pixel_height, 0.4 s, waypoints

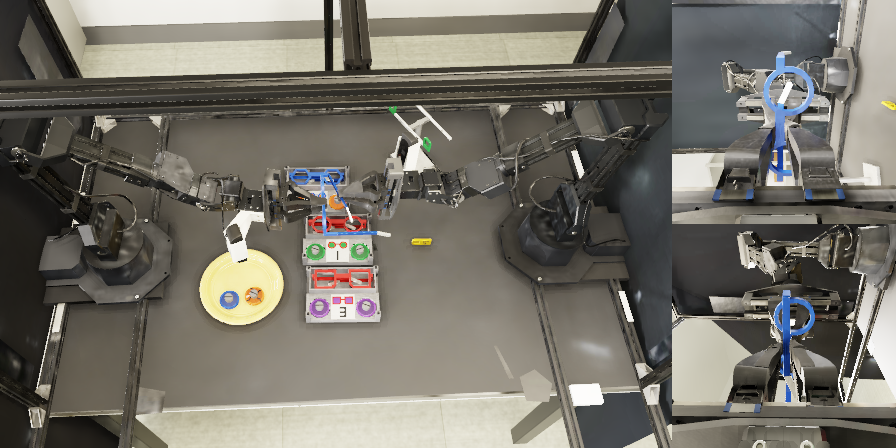R 16 902 612, -99 -7 -10, -7 100 -1, 7. L -27 900 586, 99 3 -10, -3 100 0, 7. Camera 1175, 0 86 52, 100 0 0

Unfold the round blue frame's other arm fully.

R348190273504473500498 L320205275500500500493
